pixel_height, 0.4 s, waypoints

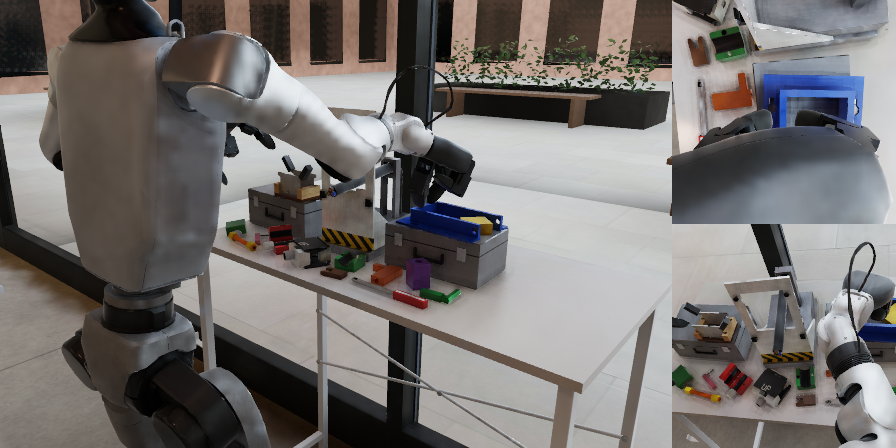R 155 258 947, -21 95 22, 70 -1 71, 21, tips -24 73 127, -25 101 125, -56 47 56. L -163 213 1072, 64 74 -21, 71 -47 53, 96, tips 18 22 124, 18 136 129, 44 34 51. Camera 381, 0 30 95, 100 0 0

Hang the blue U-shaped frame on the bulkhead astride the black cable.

R432204122496502496496i500501500
